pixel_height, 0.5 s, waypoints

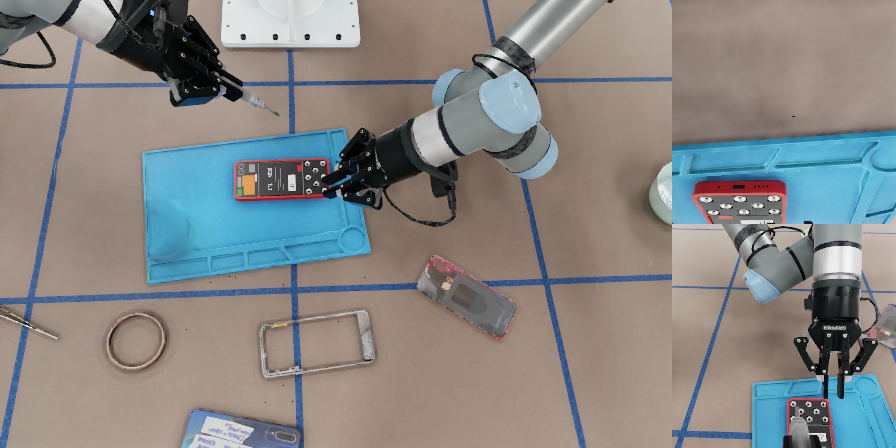R -111 593 465, 68 73 3, 6 -1 -100, 15. L 31 756 406, -72 70 -4, 6 0 -100, 22. Camera 805, 5 91 41, 100 -5 0

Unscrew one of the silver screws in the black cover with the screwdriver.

R287122139487487538485 L331187047500501498501
